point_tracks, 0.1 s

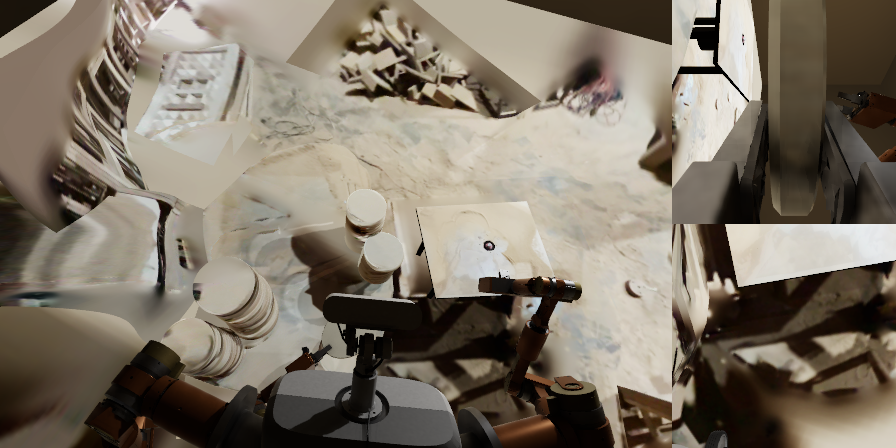R 518 210 1225, -1 19 98, 99 11 -1, 84. L -29 424 1268, 80 -51 32, 4 -50 -87, 14. Camera 1495, 2 -50 -87
0: (511.9, 287.2, 1.108)
1: (478.7, 286.4, 1.226)
2: (510.5, 289.9, 1.225)
10: (298.0, 371.6, 1.229)
11: (327.7, 348.1, 1.254)
12: (327.5, 350.2, 1.283)

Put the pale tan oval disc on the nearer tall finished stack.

10: (302.6, 361.2, 1.213)
11: (332.3, 337.8, 1.243)
12: (332.1, 339.2, 1.261)
